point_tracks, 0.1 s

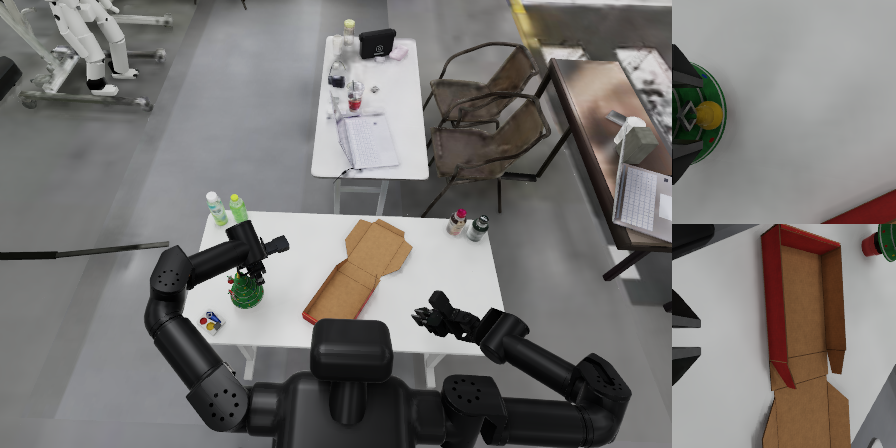R 270 303 1263, -57 3 82, 60 -66 44, 15. L -274 188 1345, -2 54 84, 49 74 -47, 41. Camera 1376, 1 -55 -84
0: (447.1, 322.3, 1.165)
1: (415.0, 319.7, 1.255)
2: (420.4, 311.5, 1.271)
10: (252.7, 261.6, 1.245)
11: (261.5, 284.4, 1.331)
12: (254.7, 270.5, 1.359)

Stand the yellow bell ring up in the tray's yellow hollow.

0: (447.1, 322.4, 1.164)
1: (414.9, 319.8, 1.255)
2: (420.4, 311.5, 1.271)
10: (253.6, 262.8, 1.251)
11: (262.5, 285.5, 1.338)
12: (255.6, 271.4, 1.366)
